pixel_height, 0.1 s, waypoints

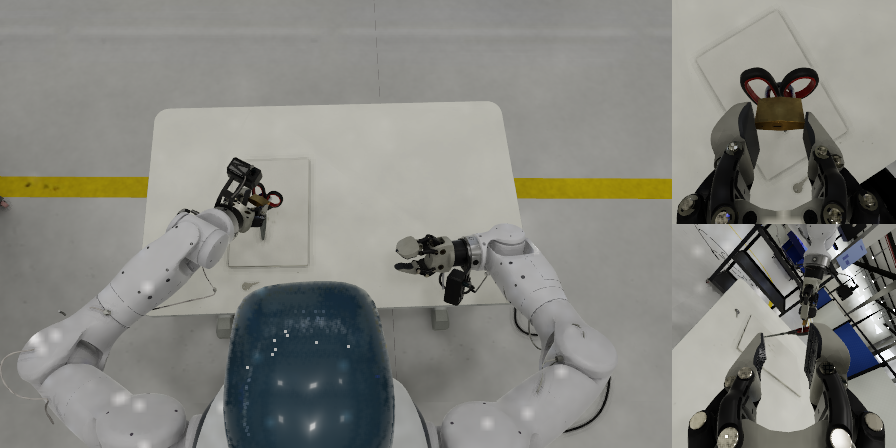R 157 1087 344, -98 -11 -14, 0 -79 61, 37. L -162 1122 484, 34 71 62, 88 0 -48, 44. Camera 1306, 2 93 36, 100 -2 0

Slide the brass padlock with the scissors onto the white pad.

R400259218501501500501 L266197151500503497456
